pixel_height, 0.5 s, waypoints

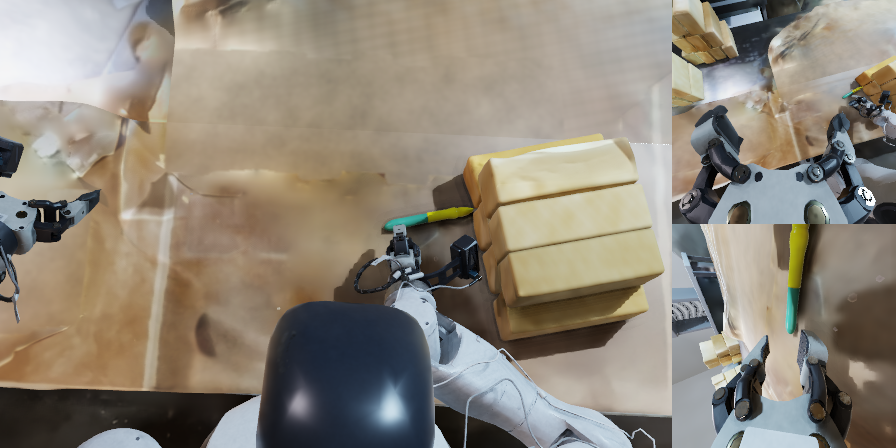R 113 1405 338, 0 62 78, 18 77 -61, 40. L -346 951 304, 24 57 78, 95 1 -30, 120. Camera 1458, 0 97 25, 100 0 0

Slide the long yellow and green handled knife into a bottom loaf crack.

R395241062500499501501
